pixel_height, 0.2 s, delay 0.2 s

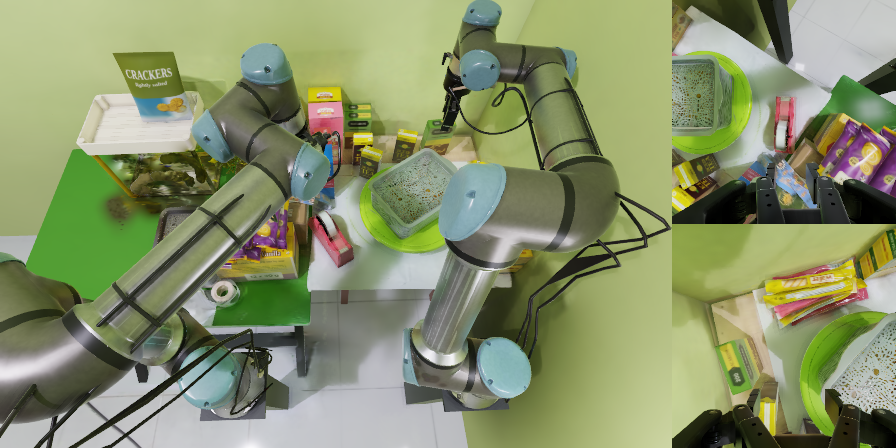R 312 762 757, 0 100 0, -22 0 -97, 69. L -75 675 501, 12 99 4, -81 12 -57, 35. Camera 1013, 0 88 48, 100 1 0

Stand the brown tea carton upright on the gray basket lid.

R445120251500500500501 L300175343500500500501
